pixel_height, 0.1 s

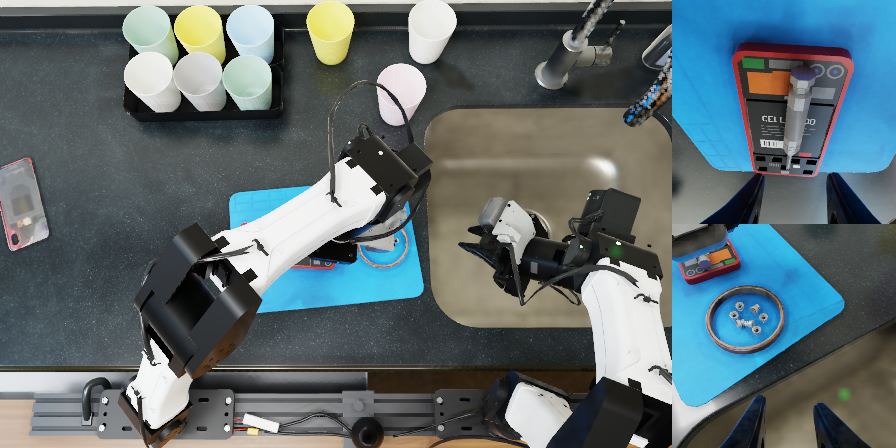R 188 788 185, -70 62 35, 46 1 89, 25. L -43 803 197, -40 92 -1, -5 -3 -100, 34. Camera 887, -1 96 26, 100 1 0

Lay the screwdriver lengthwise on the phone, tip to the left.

R472244100500500500501 L315236094502500497501
